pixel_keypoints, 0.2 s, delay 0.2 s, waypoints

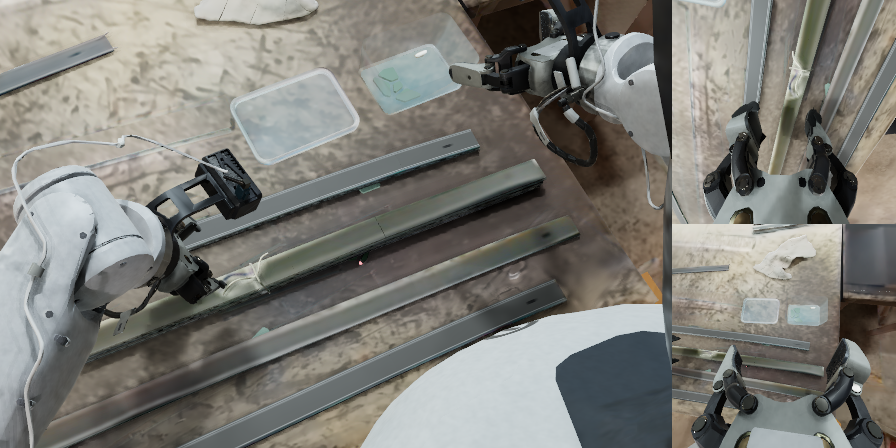R 175 -192 774, -51 -35 78, 83 -43 35, 120. L -160 46 805, 19 14 97, 61 76 -23, 58. Camera 859, 11 -44 -89

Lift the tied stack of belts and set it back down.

L330541534387611523360535528
